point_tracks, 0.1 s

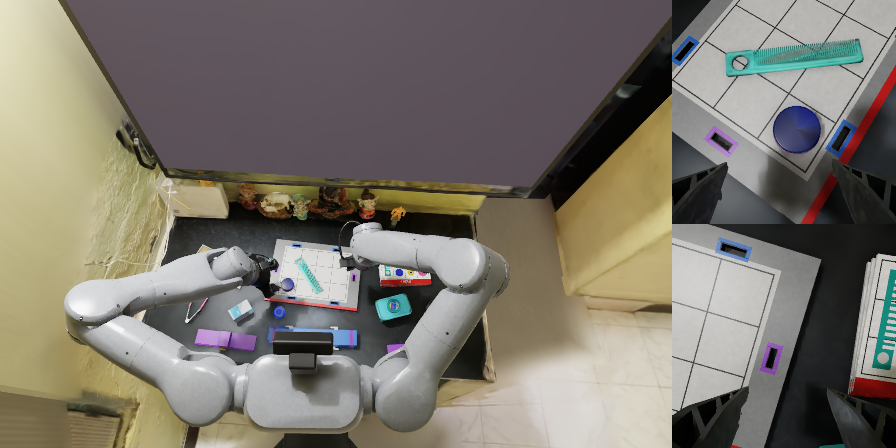R 78 137 1260, -3 34 94, 99 -14 8, 46. L -198 177 1259, 32 23 92, 47 80 -37, 63. Camera 1285, 2 -48 -88
0: (364.1, 257.2, 1.147)
1: (350.3, 268.8, 1.257)
2: (371.0, 265.8, 1.262)
10: (253.7, 275.8, 1.150)
11: (278.7, 291.5, 1.244)
12: (267.8, 269.0, 1.275)

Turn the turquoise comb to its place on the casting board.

0: (340.0, 255.9, 1.163)
1: (328.7, 271.0, 1.269)
2: (348.3, 264.7, 1.279)
10: (229.2, 289.6, 1.142)
11: (260.1, 297.5, 1.240)
12: (245.1, 276.8, 1.266)
